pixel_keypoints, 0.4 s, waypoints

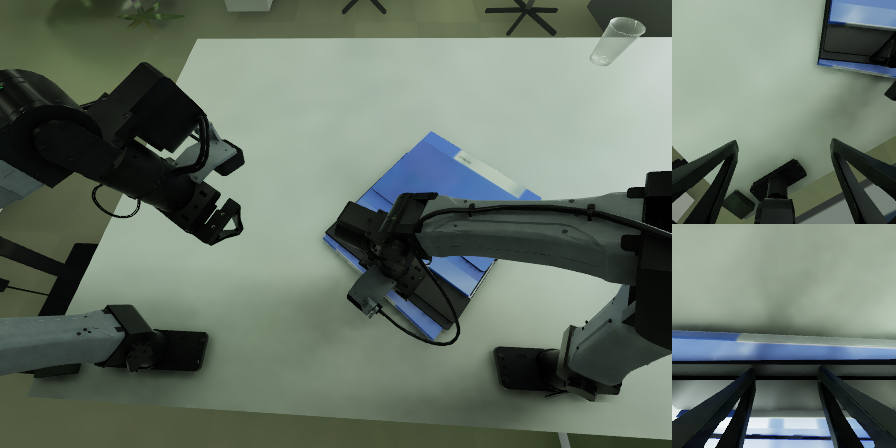R 111 108 601, 8 42 90, -75 -57 33, 65. L -196 -18 469, 19 27 94, 81 50 -30, 98. Camera 618, -2 -47 -88

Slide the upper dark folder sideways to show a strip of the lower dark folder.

R565536517574583516543549511 L323438501406510501355456501
